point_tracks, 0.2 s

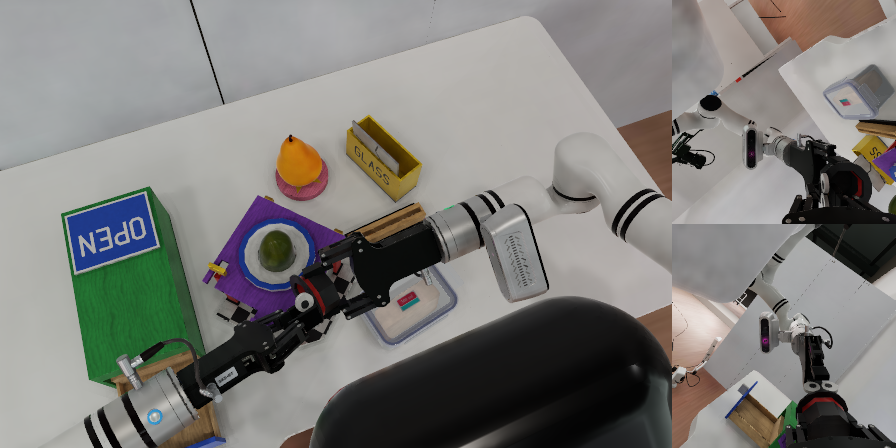R -12 73 582, -92 40 -6, -36 -88 -31, 47. L -35 97 541, 80 -46 38, -48 -11 87, 21. Camera 767, 0 -41 -91
0: (422.5, 246.0, 0.590)
1: (336.2, 313.5, 0.592)
2: (314.3, 263.2, 0.572)
10: (197.8, 384.2, 0.495)
11: (294.0, 312.3, 0.559)
12: (310.4, 322.7, 0.523)

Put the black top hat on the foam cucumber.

0: (422.3, 245.7, 0.590)
1: (329.1, 297.2, 0.586)
2: (321.6, 280.1, 0.579)
10: (169.8, 401.6, 0.486)
11: (270.5, 326.3, 0.550)
12: (285.7, 337.5, 0.514)
